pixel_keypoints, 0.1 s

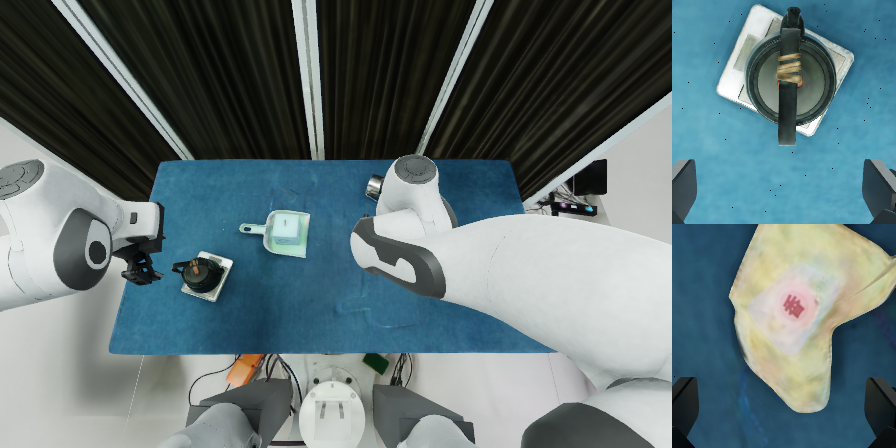R 130 39 799, 0 40 92, 97 21 -9, 85. L -395 72 671, 1 39 92, 16 91 -39, 85. Camera 845, 1 -39 -92

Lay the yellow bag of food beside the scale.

R557492510530514509568526510 L286520491318585490322514494
